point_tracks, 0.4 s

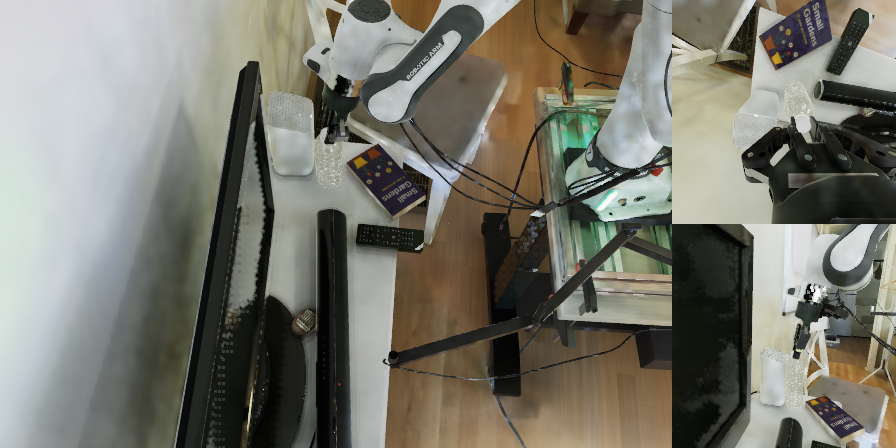R -16 -193 1282, -22 48 85, 18 88 -45, 29. Camera 1296, 1 -46 -89
0: (341.0, 96.8, 1.180)
1: (326.5, 124.6, 1.293)
2: (330.6, 143.1, 1.271)

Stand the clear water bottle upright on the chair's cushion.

0: (372.7, 73.3, 1.191)
1: (356.1, 106.1, 1.299)
2: (356.1, 113.6, 1.290)
